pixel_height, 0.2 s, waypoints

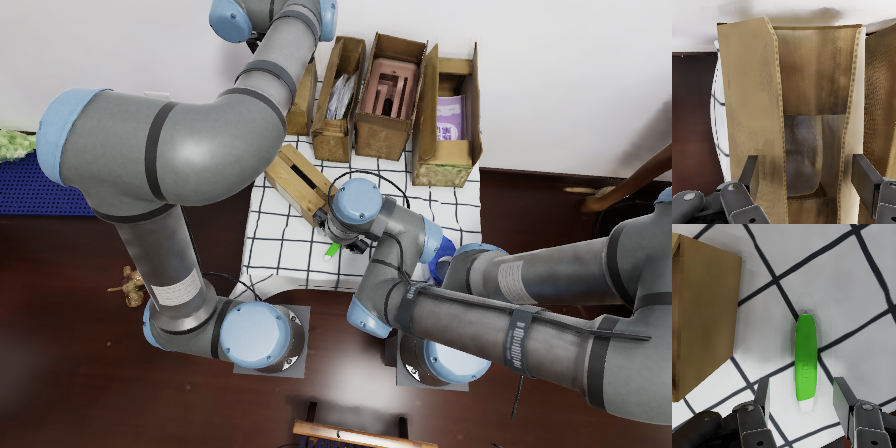R 1 899 270, -11 99 8, 80 14 -59, 45. L -123 801 690, 14 99 -1, 99 -14 -9, 65. Camera 966, 0 95 32, 100 0 0

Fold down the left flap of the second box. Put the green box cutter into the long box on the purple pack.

R336244018501500499496 L286072142499500489477
